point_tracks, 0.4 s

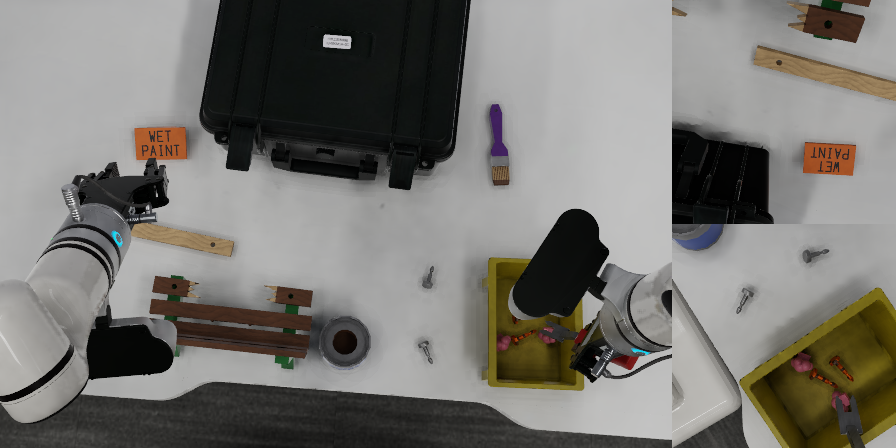R 253 117 851, 2 25 97, 56 -81 19, 18. L -203 -50 849, -1 -43 90, -99 11 4, 35. Camera 975, 0 -23 -97
0: (627.2, 325.3, 0.735)
1: (580.3, 357.2, 0.847)
2: (599.3, 325.5, 0.855)
10: (102.1, 225.9, 0.740)
11: (104.0, 177.1, 0.850)
12: (158.8, 171.0, 0.848)

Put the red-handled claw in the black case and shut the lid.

0: (627.2, 325.3, 0.735)
1: (585.0, 349.7, 0.849)
2: (595.0, 332.9, 0.853)
10: (206.4, 224.2, 0.749)
11: (206.2, 153.2, 0.849)
12: (261.6, 160.4, 0.847)
